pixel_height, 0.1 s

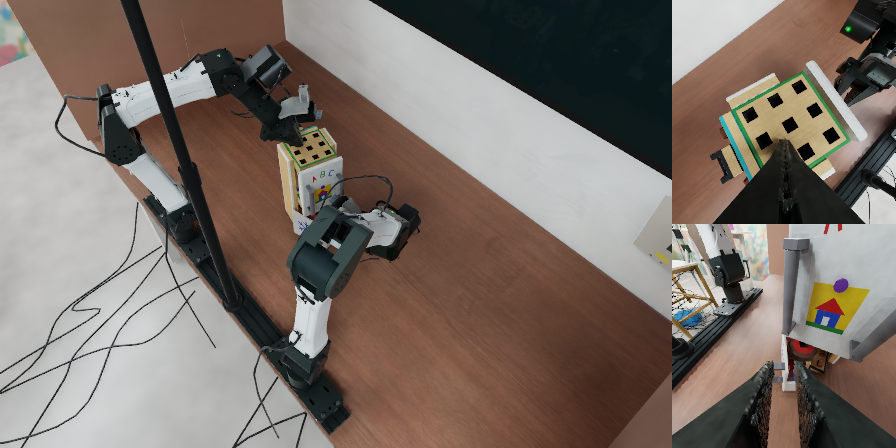R -14 927 667, -73 37 57, 61 -3 79, 21. L -86 783 806, 57 82 -3, -6 0 -100, 0. Camera 1070, 0 81 59, 100 0 0

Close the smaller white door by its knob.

R328239129483521490501 L296149257497499512500
